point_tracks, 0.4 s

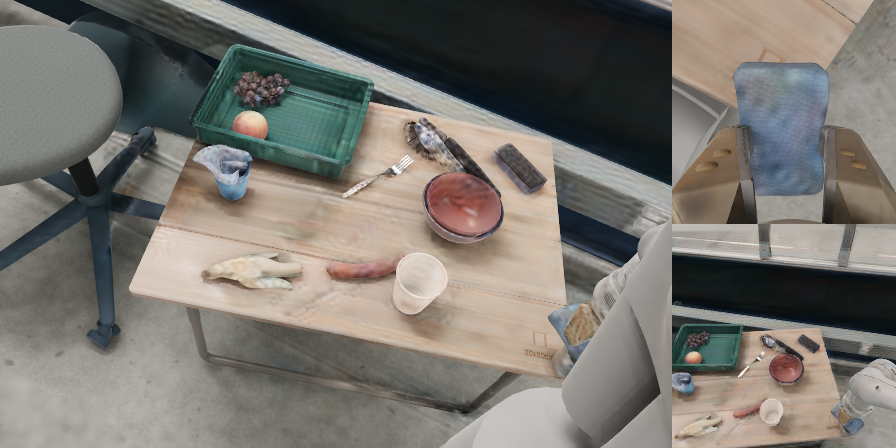R 409 181 867, -11 56 82, 93 -24 29, 55. Camera 859, 12 -56 -82
0: (625.2, 301.4, 0.769)
1: (566.2, 340.7, 0.856)
2: (602.2, 326.9, 0.878)

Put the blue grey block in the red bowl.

0: (643.1, 287.6, 0.734)
1: (590.2, 325.7, 0.828)
2: (607.0, 319.3, 0.838)
